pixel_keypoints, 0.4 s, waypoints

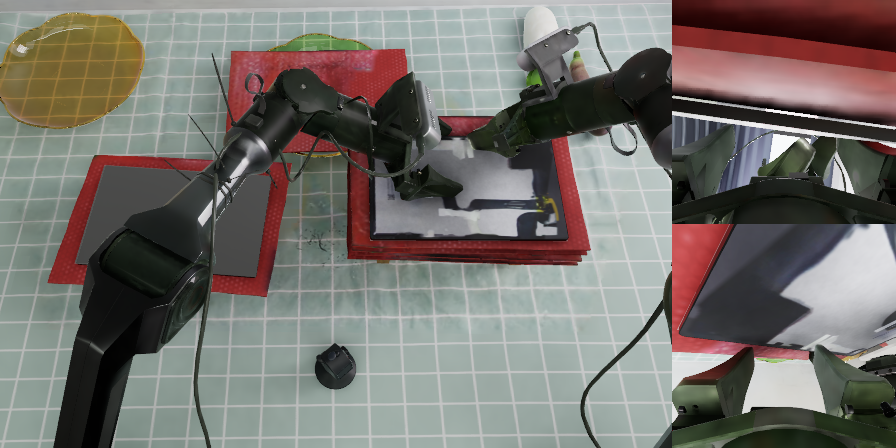R 204 -126 796, -54 6 84, -72 48 -50, 57. L 142 -83 779, 87 26 41, -3 -82 57, 91. Camera 813, -2 -45 -89

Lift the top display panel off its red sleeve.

R731333507670346506636378509 L530391487605394486612491486
